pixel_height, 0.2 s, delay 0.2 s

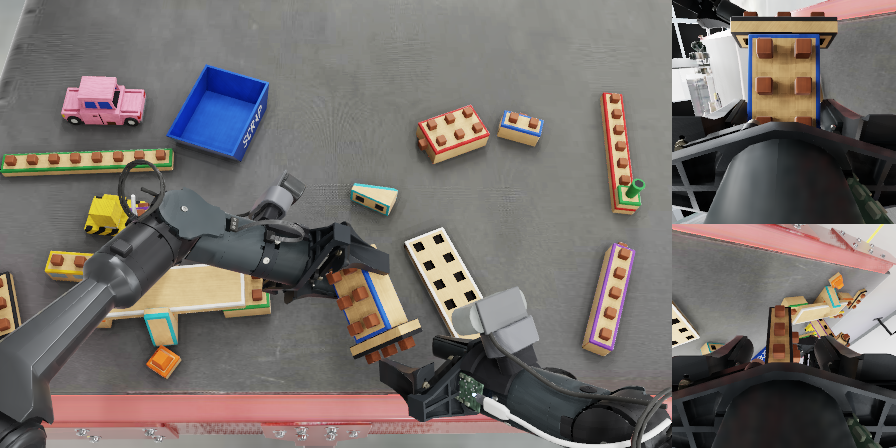R 110 661 186, -63 64 44, -78 -45 -45, 59. L 46 677 288, 87 50 -2, -50 87 0, 63. Camera 840, 3 88 47, 100 -3 0

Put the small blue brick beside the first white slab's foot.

R417354176500502500526 L353242215507491496459
